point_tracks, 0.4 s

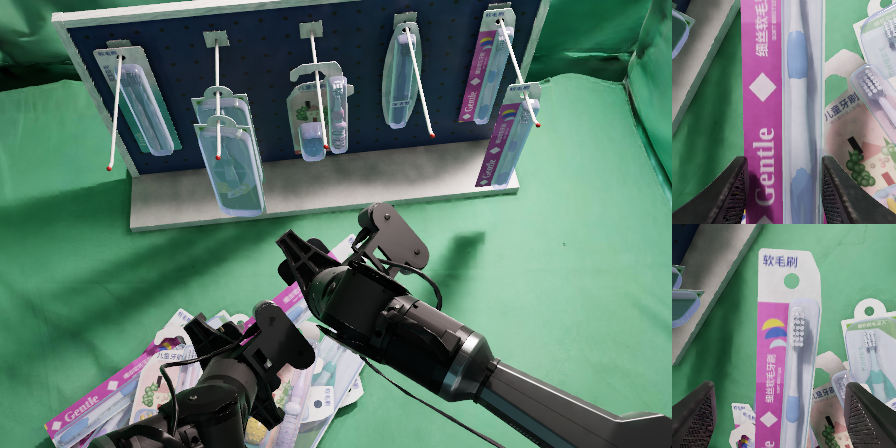R -13 72 762, -18 2 98, 65 75 11, 68. L -103 145 796, 6 -18 98, 62 78 11, 39. Camera 908, -2 -49 -87
0: (344.7, 297.4, 0.644)
1: (298.7, 258.6, 0.757)
2: (350.0, 316.4, 0.767)
10: (226.0, 390.6, 0.678)
11: (264.2, 366.6, 0.799)
12: (232.3, 328.0, 0.792)

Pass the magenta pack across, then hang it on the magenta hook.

0: (346.0, 295.4, 0.647)
1: (301.1, 255.5, 0.761)
2: (352.0, 313.9, 0.770)
10: (229.2, 391.9, 0.678)
11: (262.1, 361.6, 0.798)
12: (235.2, 331.3, 0.792)
